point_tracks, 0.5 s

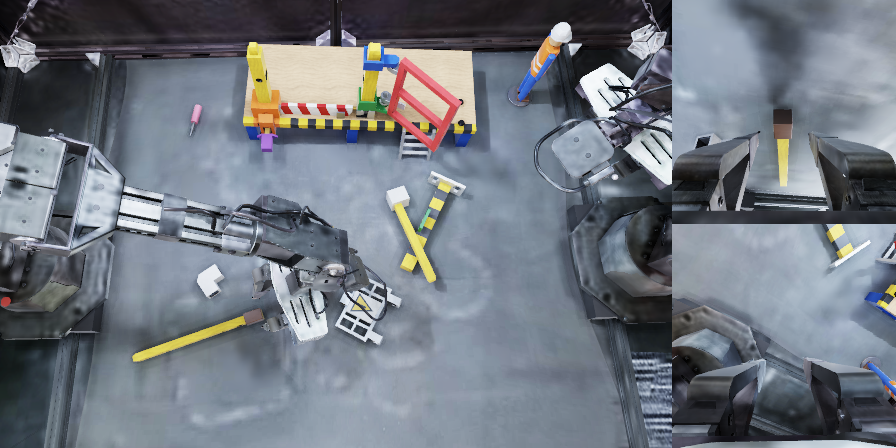R 337 -85 636, -1 31 95, -49 -83 26, 32. L -109 130 741, -46 44 77, 33 89 -31, 39. Camera 787, 0 -31 -95
0: (651.4, 110.7, 0.522)
1: (606.6, 175.3, 0.629)
2: (581.7, 143.5, 0.643)
10: (294.9, 282.3, 0.648)
11: (269.6, 328.3, 0.732)
12: (258.5, 291.5, 0.750)

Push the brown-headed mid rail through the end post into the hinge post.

0: (651.9, 109.9, 0.521)
1: (606.4, 174.5, 0.629)
2: (581.6, 142.7, 0.642)
10: (291.7, 285.4, 0.656)
11: (266.3, 330.0, 0.740)
12: (255.6, 293.9, 0.757)
